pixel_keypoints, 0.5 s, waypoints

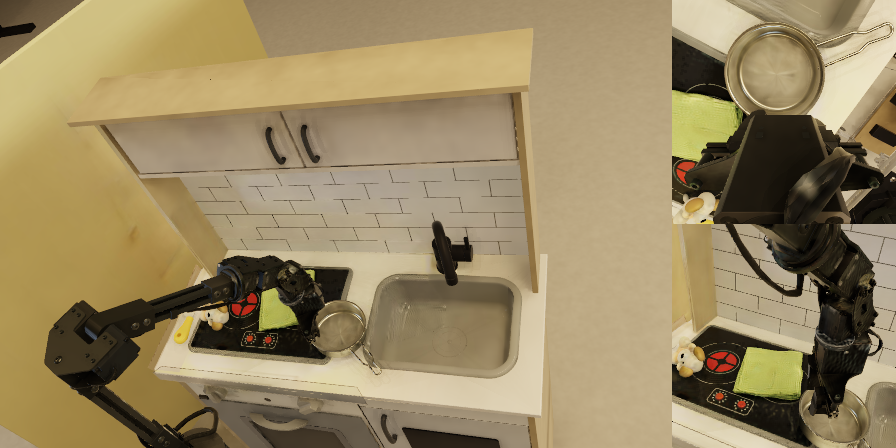R -38 157 958, 30 58 76, 23 73 -64, 30. Camera 916, -29 -64 -71

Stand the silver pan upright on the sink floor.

R472618498495656496489703494
